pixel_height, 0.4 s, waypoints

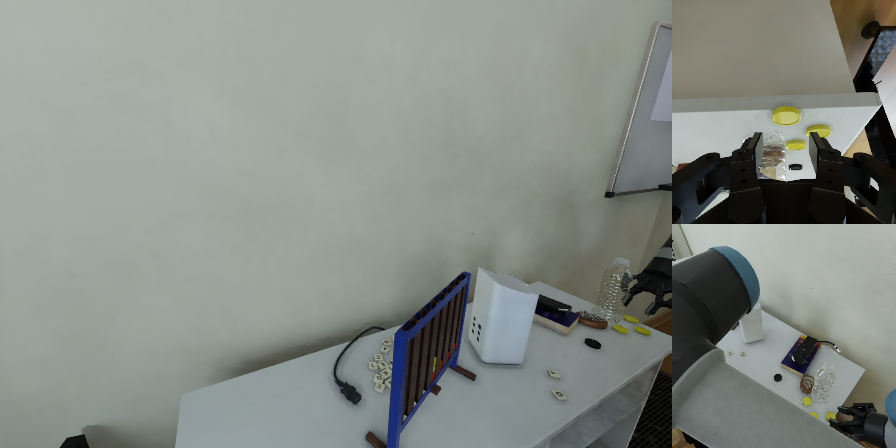R 897 456 694, -66 70 -26, 36 -1 -93, 41. Camera 503, 0 28 96, 100 0 0

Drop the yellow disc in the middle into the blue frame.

R632314021500500500501
